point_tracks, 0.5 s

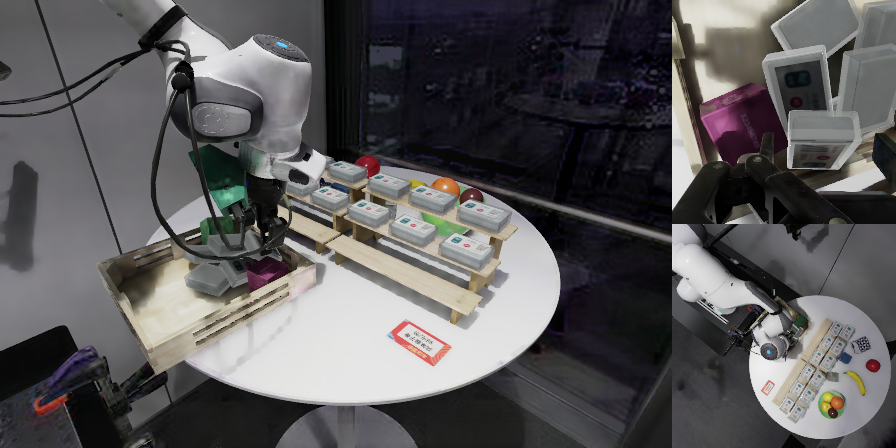R -146 25 693, -24 71 66, -51 -67 54, 69. Camera 453, -1 -87 -49
0: (263.8, 186.8, 0.614)
1: (266.5, 254.9, 0.669)
2: (247.4, 221.3, 0.718)

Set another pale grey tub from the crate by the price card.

0: (259.5, 193.7, 0.620)
1: (263.9, 259.7, 0.678)
2: (245.1, 225.6, 0.726)
